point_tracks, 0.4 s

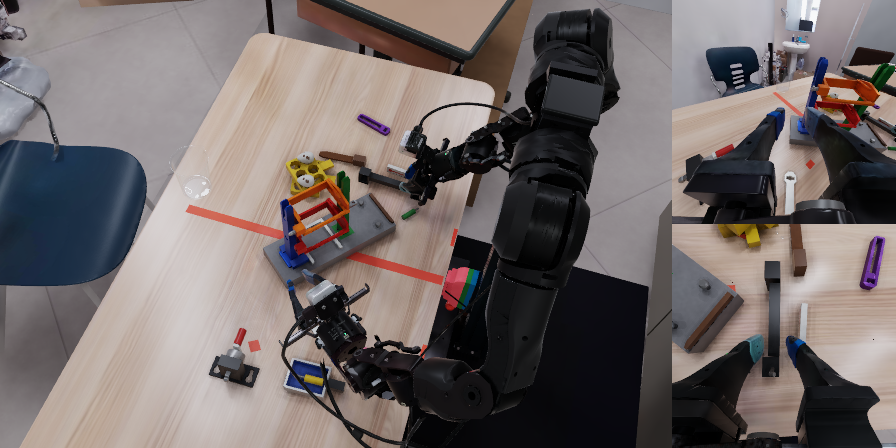R 145 -87 1384, -60 21 77, 36 -79 50, 28. L -59 93 1109, -57 -68 47, 82 -52 24, 23. Camera 1151, 0 -54 -84
0: (450.6, 164.4, 1.291)
1: (403.8, 189.9, 1.372)
2: (411.1, 172.2, 1.396)
10: (341.7, 336.6, 1.052)
11: (310.5, 273.9, 1.114)
12: (288.5, 288.0, 1.103)

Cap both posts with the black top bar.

0: (442.0, 166.0, 1.304)
1: (397.8, 185.7, 1.391)
2: (401.0, 178.4, 1.401)
10: (341.7, 336.5, 1.052)
11: (310.5, 273.8, 1.114)
12: (288.6, 287.9, 1.103)
